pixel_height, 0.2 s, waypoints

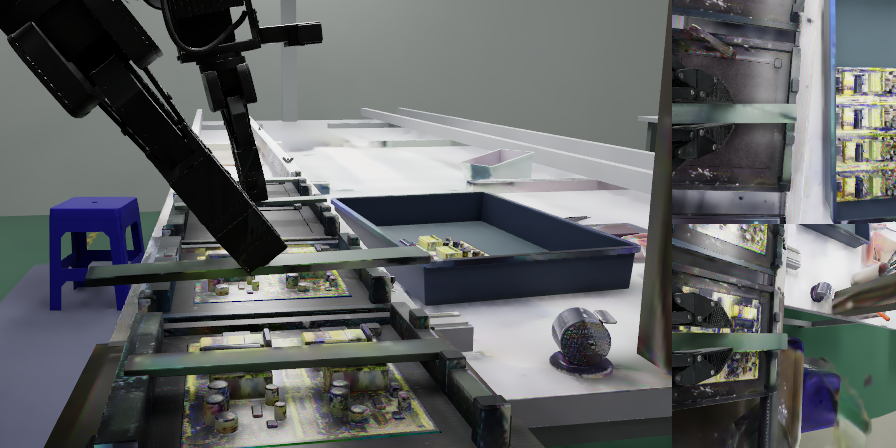R -45 92 385, 59 80 14, 23 0 -97, 24. L -102 146 880, 21 98 5, 25 0 -97, 24. Camera 254, 0 21 98, 100 0 0

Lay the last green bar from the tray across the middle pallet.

R255242162500500500476 L255197103500500500476
